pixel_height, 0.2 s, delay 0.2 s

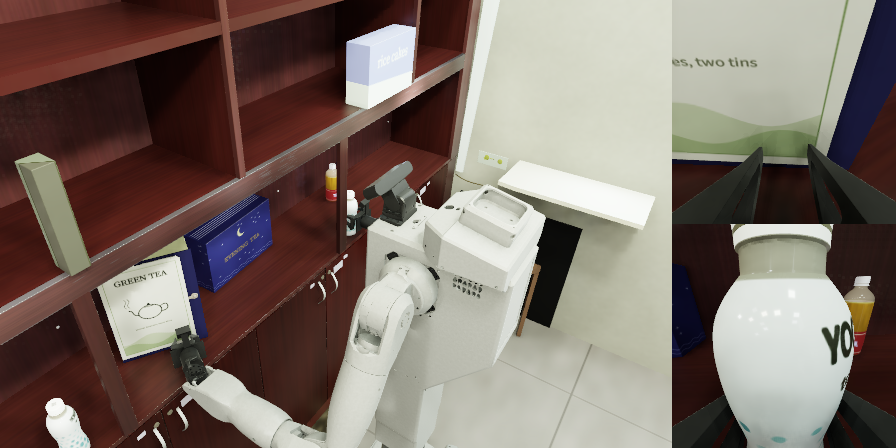R 48 1201 1835, -79 -1 61, 61 0 79, 56. L -498 1241 1153, -44 14 89, 89 -1 45, 43. Base. Camera 1292, 0 56 83, 100 0 0

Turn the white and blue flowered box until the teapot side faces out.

R347211103500500500459 L176341051500504501547 B500500500
